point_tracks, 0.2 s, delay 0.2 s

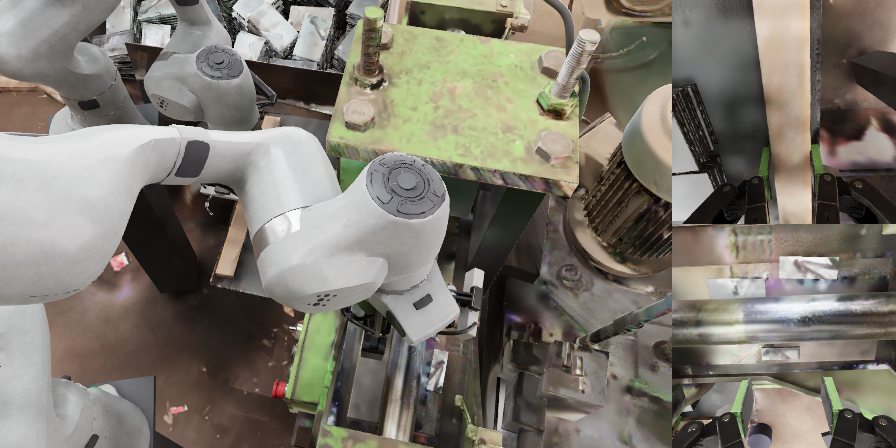R 56 134 769, 0 49 87, -20 85 -48, 63. L -172 -75 1140, 1 49 87, -98 -15 10, 36. Camera 974, 0 -49 -87
0: (383.7, 288.0, 0.665)
1: (382.0, 294.3, 0.789)
2: (371.8, 351.6, 0.749)
10: (242.0, 151.1, 1.036)
11: (237.7, 185.0, 1.143)
12: (264.3, 189.1, 1.138)

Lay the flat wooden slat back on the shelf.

0: (382.3, 288.7, 0.665)
1: (380.7, 295.1, 0.790)
2: (370.4, 352.0, 0.750)
10: (243.0, 151.8, 1.038)
11: (247.0, 186.7, 1.143)
12: (256.5, 188.2, 1.142)
